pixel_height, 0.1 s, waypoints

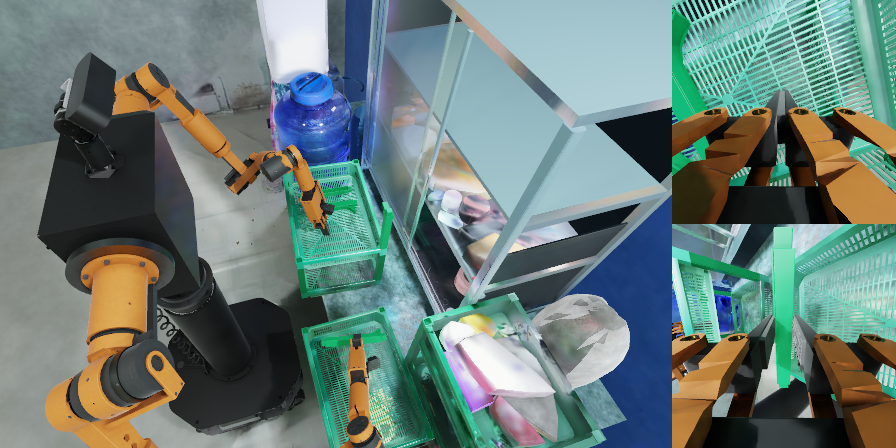R 58 1034 374, 5 65 76, 14 75 -65, 19. L -34 985 715, 22 97 -3, -17 1 -98, 0. Camera 1195, 0 80 60, 100 0 0

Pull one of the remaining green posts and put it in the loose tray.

R359354093495504509481 L327231214500499500501
